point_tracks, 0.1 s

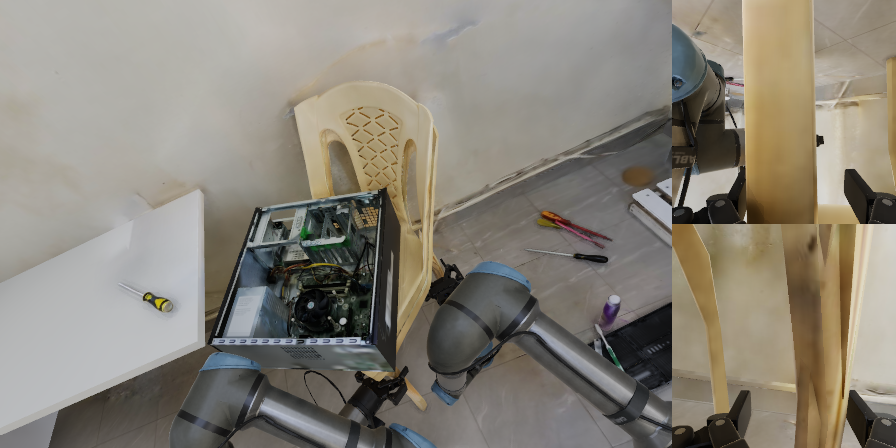R 316 144 1248, -22 -62 76, 84 -51 -17, 77. L 169 398 1077, 64 -56 53, -72 -20 66, 76. Camera 1349, -35 -61 -71
0: (447.1, 294.5, 1.158)
1: (418.2, 274.3, 1.257)
2: (443.9, 259.9, 1.240)
10: (370.2, 396.3, 1.014)
11: (381.4, 355.5, 1.109)
12: (409.0, 370.3, 1.046)

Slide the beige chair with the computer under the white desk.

0: (445.4, 294.6, 1.158)
1: (416.7, 274.4, 1.256)
2: (442.3, 260.1, 1.240)
10: (369.4, 396.1, 1.015)
11: (380.6, 355.4, 1.110)
12: (408.3, 370.2, 1.046)
